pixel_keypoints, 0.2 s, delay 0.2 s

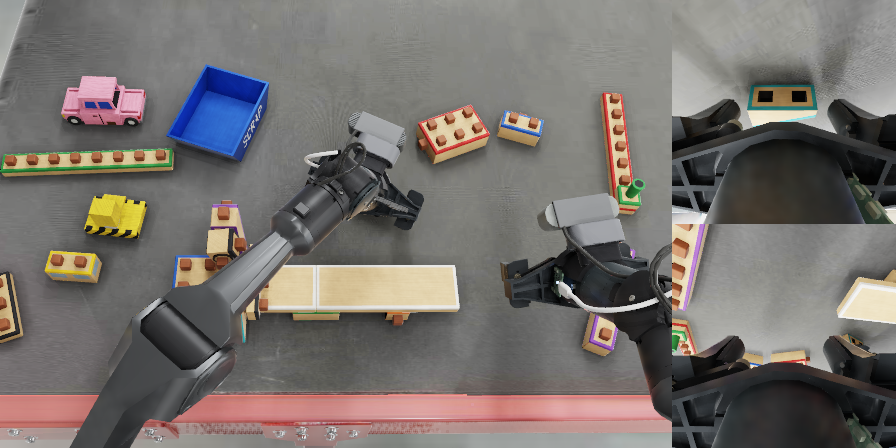R 261 52 782, -14 -12 98, -98 15 -12, 77. L 54 -46 947, 20 0 98, -89 -41 18, 85. Camera 840, 3 -46 -88

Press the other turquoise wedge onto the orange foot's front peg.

R763594500748554500671572500 L523441490505422492571467491
